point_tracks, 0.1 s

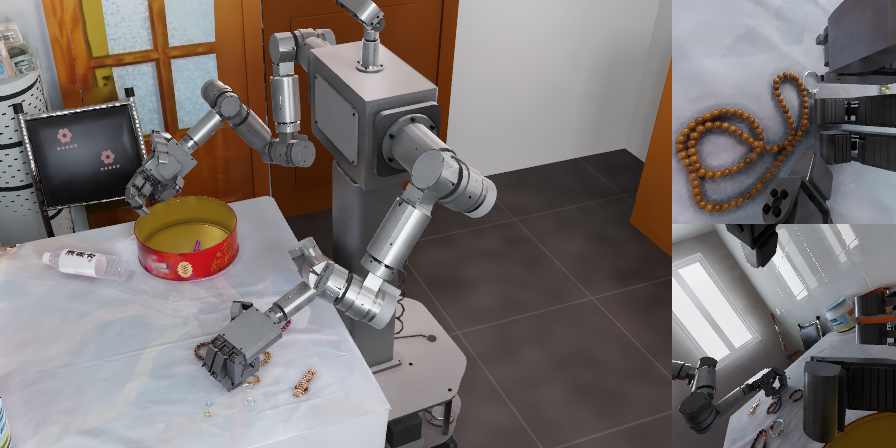R -440 -106 1927, 15 35 -93, 34 -90 -28, 96, tips -59 -41 149, -89 -150 147, -66 -171 144, -5 -90 64. L -235 326 1753, -17 68 72, -34 64 -69, 1, tips -58 100 108, -54 105 105, -28 125 115, -11 105 32. Base. Camera 1271, 0 -83 -56
0: (159.3, 166.7, 2.038)
1: (149.8, 202.0, 1.943)
2: (163.0, 158.8, 1.910)
3: (-0.059, -0.041, 0.149)
4: (-0.089, -0.150, 0.147)
5: (-0.066, -0.171, 0.144)
6: (-0.005, -0.090, 0.064)
10: (234.2, 339.8, 1.667)
11: (228.2, 374.2, 1.746)
12: (232.3, 366.9, 1.761)
13: (-0.058, 0.100, 0.108)
14: (-0.054, 0.105, 0.105)
15: (-0.028, 0.125, 0.115)
16: (-0.011, 0.105, 0.032)
base: (0.000, 0.000, 0.000)

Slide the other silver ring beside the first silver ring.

0: (159.2, 166.7, 2.038)
1: (149.6, 202.6, 1.944)
2: (163.2, 158.2, 1.910)
3: (-0.059, -0.042, 0.149)
5: (-0.065, -0.170, 0.144)
10: (234.5, 339.1, 1.667)
11: (228.4, 373.8, 1.745)
12: (232.9, 365.9, 1.761)
15: (-0.029, 0.127, 0.116)
